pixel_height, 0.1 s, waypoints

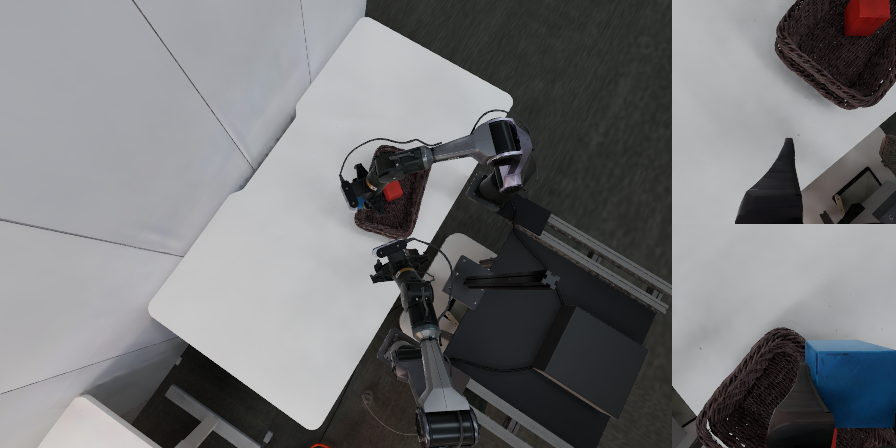R 81 967 272, -21 97 -9, -40 0 92, 50. L 168 943 87, -8 89 45, 92 -11 38, 77. Camera 1129, 0 98 19, 100 0 0

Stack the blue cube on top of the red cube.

R385188168498500503459 L393258185500500500501
